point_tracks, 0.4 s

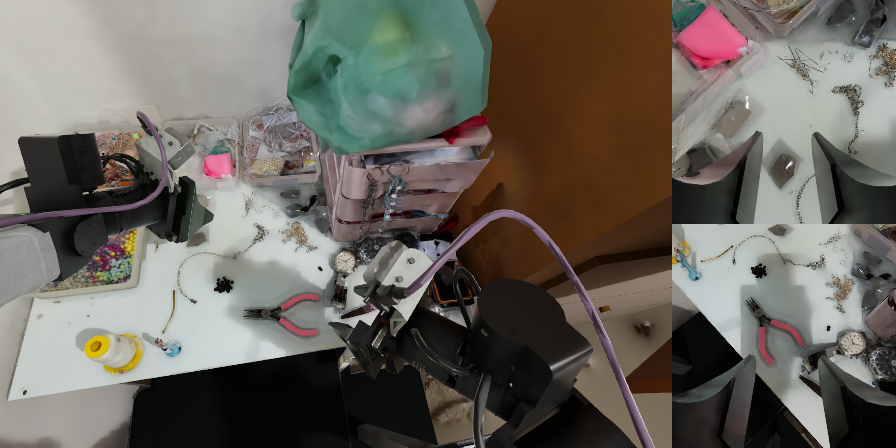R 16 105 415, -79 -32 53, 57 -70 43, 51. L -229 -26 557, 48 -28 83, 80 52 -29, 39. Camera 564, 8 -47 -88
0: (440.8, 360.4, 0.352)
1: (332.0, 332.8, 0.400)
2: (364.1, 286.2, 0.430)
10: (126.4, 230.0, 0.458)
11: (210.8, 217.5, 0.549)
12: (186.4, 199.5, 0.566)

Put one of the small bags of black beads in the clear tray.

0: (440.8, 360.4, 0.352)
1: (331.8, 333.1, 0.400)
2: (364.2, 286.0, 0.431)
10: (166.3, 223.3, 0.483)
11: (246.5, 217.7, 0.562)
12: (227.3, 195.7, 0.582)
